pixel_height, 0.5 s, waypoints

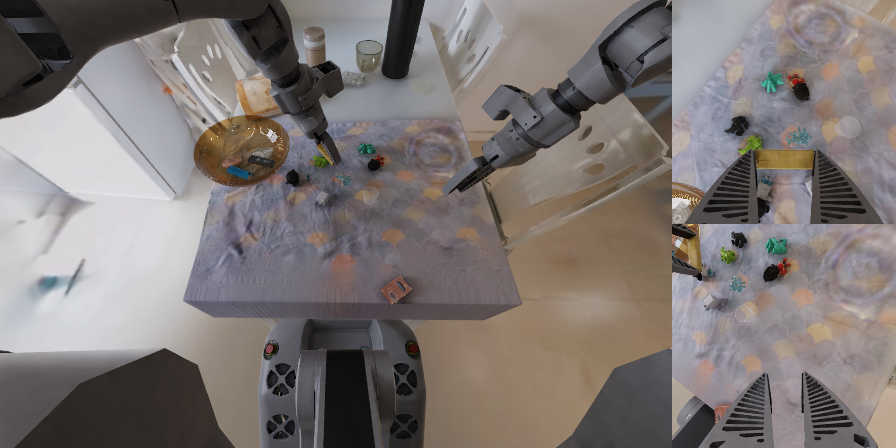R 277 492 386, -35 94 3, 86 31 40, 43. L -19 514 524, 28 94 18, 56 -1 -83, 76. Base. Head 0 60. Camera 633, 0 86 51, 100 0 0

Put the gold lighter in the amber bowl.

R456188141500500500501 L272149120501500500494 B500500500
